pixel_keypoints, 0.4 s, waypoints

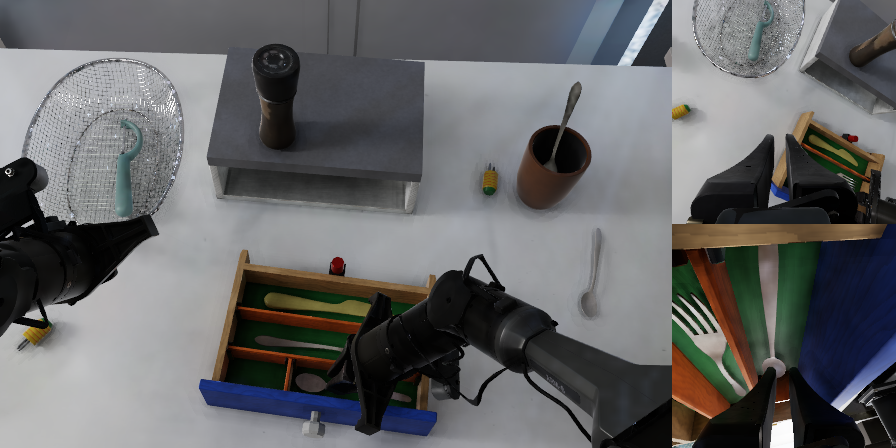R 4 185 823, -56 49 67, -12 75 -64, 12. L -228 30 679, 9 -6 99, 91 -41 -11, 11. Camera 861, 3 -48 -87

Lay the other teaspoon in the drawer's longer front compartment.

R601630437534676445533709449 L205569500280537500256554500
